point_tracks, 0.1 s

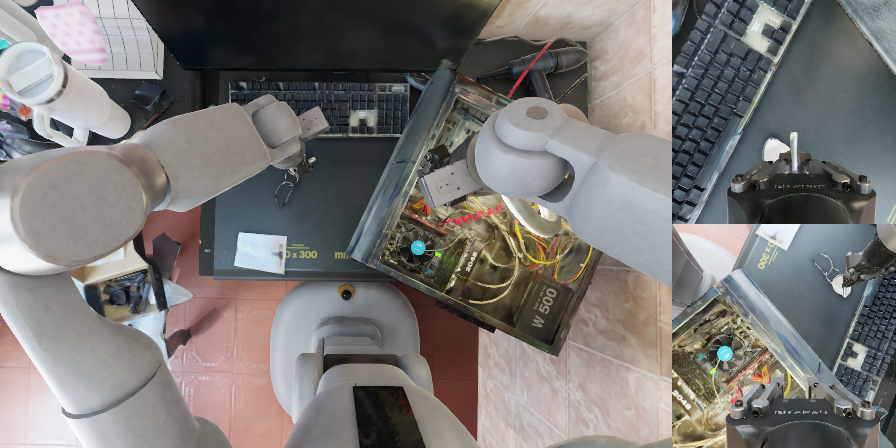R 151 -73 697, -15 0 99, -39 -92 -7, 23. L -71 -140 905, 12 0 99, 46 89 -6, 8. Camera 971, 2 -5 -100
0: (451.8, 174.5, 0.578)
1: (426.3, 193.8, 0.698)
2: (417.1, 171.3, 0.696)
10: (293.2, 153.2, 0.786)
11: (307.7, 168.1, 0.905)
12: (302.1, 157.3, 0.906)

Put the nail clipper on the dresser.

0: (451.8, 174.4, 0.578)
1: (426.3, 193.9, 0.698)
2: (417.0, 171.0, 0.695)
10: (275.7, 146.1, 0.777)
11: (290.4, 160.7, 0.896)
12: (286.1, 153.1, 0.897)
